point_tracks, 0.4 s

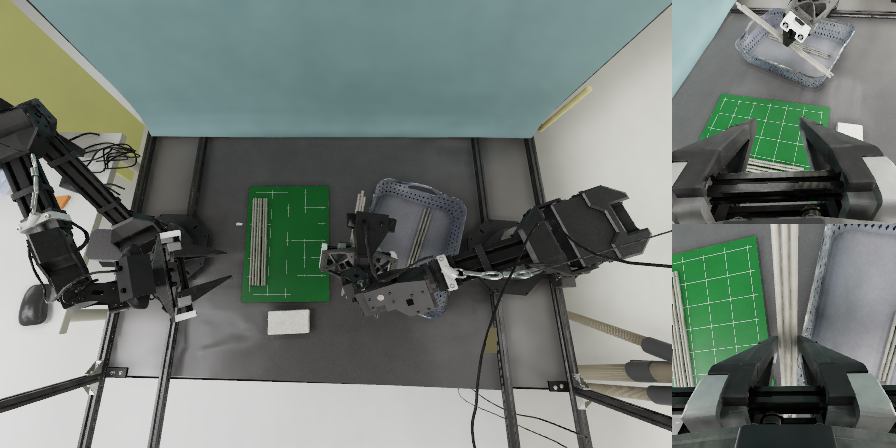R 41 50 648, -4 -32 95, 99 12 8, 18. L -213 79 539, 84 -15 52, 26 95 -14, 39. Camera 809, 0 -27 -96
0: (360.3, 271.6, 0.534)
1: (345.6, 245.3, 0.646)
2: (362.1, 247.2, 0.649)
10: (147.7, 282.2, 0.476)
11: (226.4, 281.2, 0.534)
12: (219.9, 250.5, 0.543)

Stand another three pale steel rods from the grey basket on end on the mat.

0: (327.0, 289.9, 0.541)
1: (316.4, 250.9, 0.640)
2: (330.5, 251.2, 0.644)
10: (147.8, 282.1, 0.476)
11: (226.4, 281.5, 0.535)
12: (219.8, 250.2, 0.543)
